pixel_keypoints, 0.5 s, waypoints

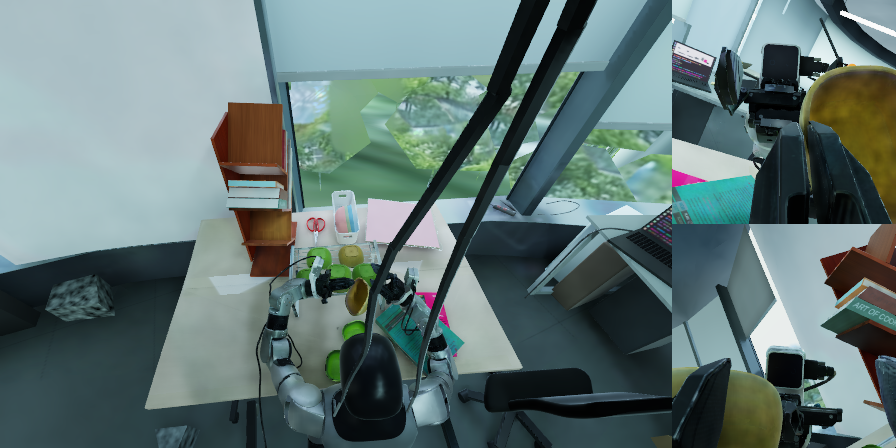R 104 140 793, -75 -63 -20, 13 -44 89, 69. L 42 164 800, 96 -17 -21, -14 37 -92, 2. Camera 1021, -1 -67 -74

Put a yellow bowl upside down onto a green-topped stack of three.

R563629477543598456540569475 L477580506512564487513560477
